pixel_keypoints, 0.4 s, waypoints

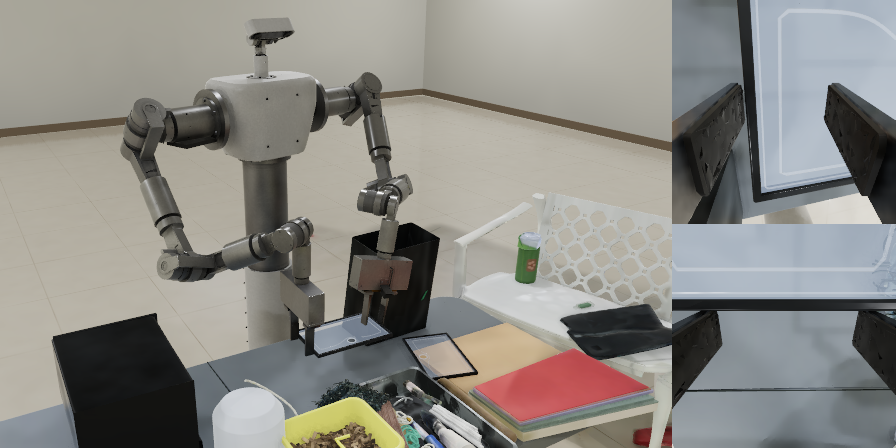R -88 305 1722, -2 94 35, 48 32 -82, 78. L 100 259 1819, -16 97 17, -85 -5 -52, 45. Camera 1020, 0 -94 -34

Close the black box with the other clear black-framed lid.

R464558484459612484474633488 L545527484528590488544590486
